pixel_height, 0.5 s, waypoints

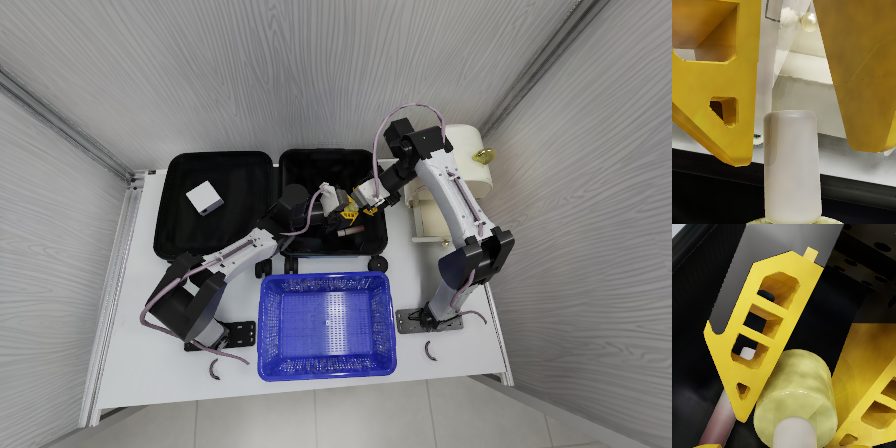R 94 675 264, -58 77 -26, -59 -19 78, 35. L 70 711 259, 95 23 22, 25 -11 -96, 29. Camera 881, 3 96 29, 100 -4 0

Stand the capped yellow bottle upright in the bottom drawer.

R362202207502499501474 L352209170500500500493
